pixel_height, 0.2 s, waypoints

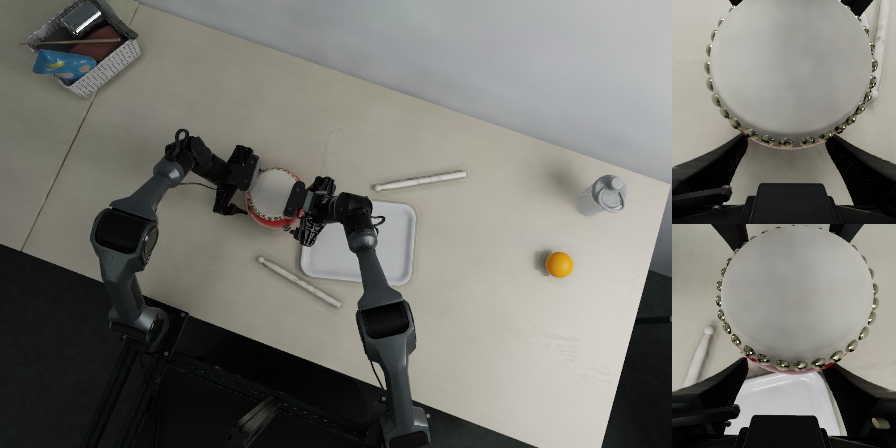R -83 1344 297, -50 85 15, 34 3 94, 100. L -211 1341 350, 45 88 -14, -27 -1 -96, 100. Camera 1387, 0 98 20, 100 0 0

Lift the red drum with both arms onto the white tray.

R298209047502503500500 L254194043500500501500
